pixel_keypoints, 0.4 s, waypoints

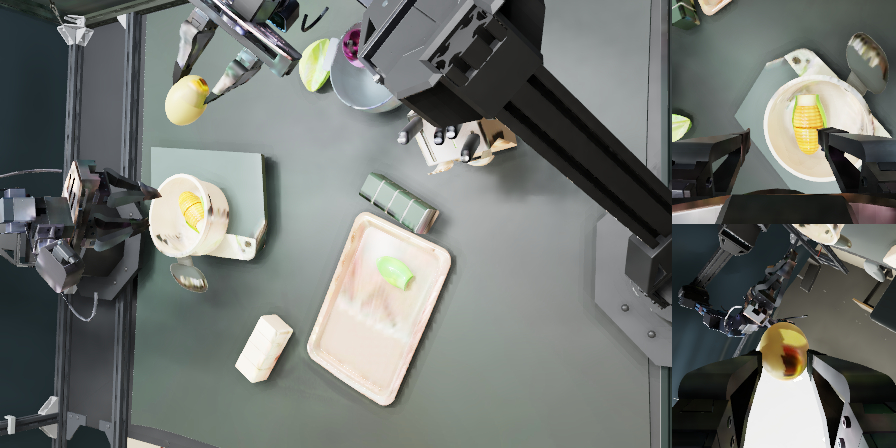R -162 -151 722, -60 71 38, 77 63 4, 33. L -260 -21 875, 81 -2 59, -44 65 62, 54. Camera 746, -55 -5 -84

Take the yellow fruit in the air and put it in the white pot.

R410168488333279485366320486 L210504476304489471305442447
